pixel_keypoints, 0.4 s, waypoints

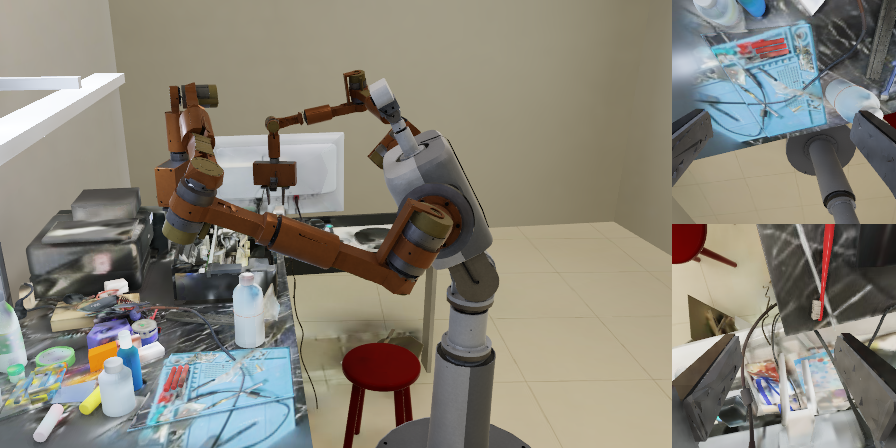R -225 -85 2281, 0 94 34, -100 -3 9, 44. L -337 3 1354, -1 94 34, 15 -33 93, 70. Base. Camera 854, 0 -94 -34

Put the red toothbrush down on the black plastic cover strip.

R431459524442505523423503523 L346424500358491502341513498 B500500500
